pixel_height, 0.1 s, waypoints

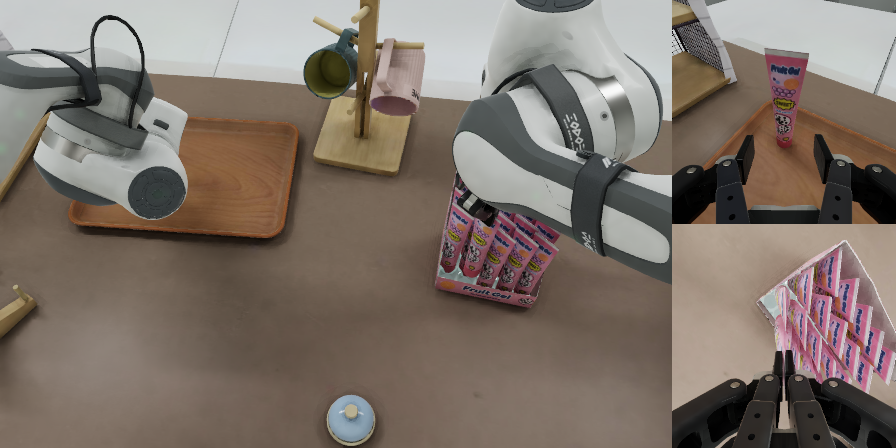R 200 660 474, 2 100 2, 75 -3 66, 5. L -353 750 716, -38 50 78, 89 -1 45, 57. Camera 851, -1 82 57, 100 1 0

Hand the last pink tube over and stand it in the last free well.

R486215192500500501495 L131131088500504501501
